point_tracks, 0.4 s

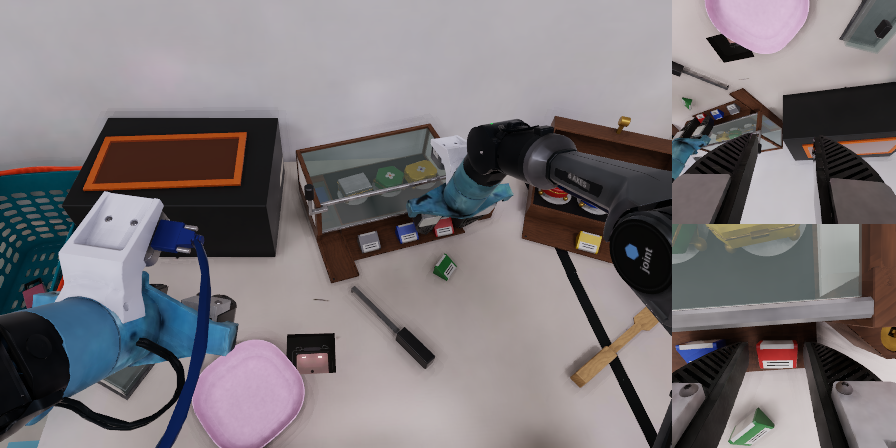R 185 -1 753, -7 38 92, 97 -17 15, 48. L -148 77 436, 13 0 99, -98 -16 13, 48. Camera 752, 0 -63 -77
0: (467.8, 192.1, 0.643)
1: (424.8, 226.8, 0.748)
2: (461.5, 220.0, 0.758)
10: (109.9, 330.9, 0.317)
11: (156.0, 295.7, 0.440)
12: (219.5, 307.8, 0.432)

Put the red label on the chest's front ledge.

0: (466.7, 191.5, 0.643)
1: (423.8, 225.4, 0.749)
2: (460.9, 218.1, 0.759)
10: (109.8, 331.1, 0.317)
11: (155.8, 295.9, 0.440)
12: (219.6, 308.1, 0.432)
